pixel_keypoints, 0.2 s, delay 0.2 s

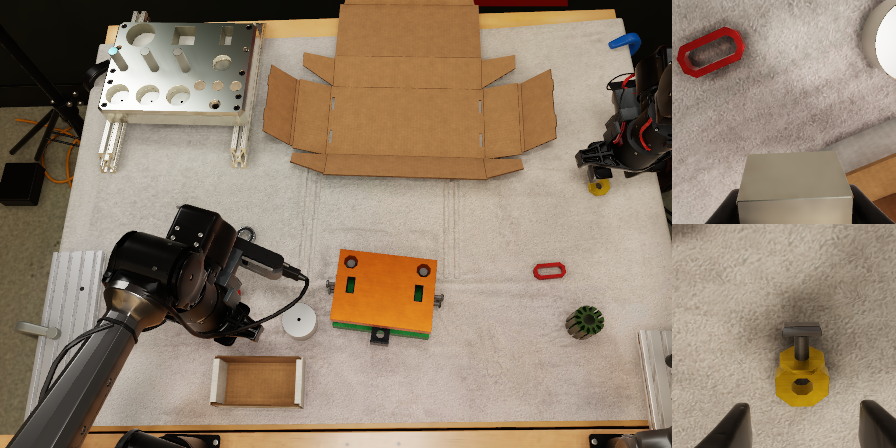R 407 -77 859, 6 29 95, 99 -13 -2, 46. L -151 129 760, 6 38 92, 91 37 -21, 38. Camera 853, -7 -37 -93

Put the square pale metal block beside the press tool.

R810370500753427500793418500 L422627481458669486420654481
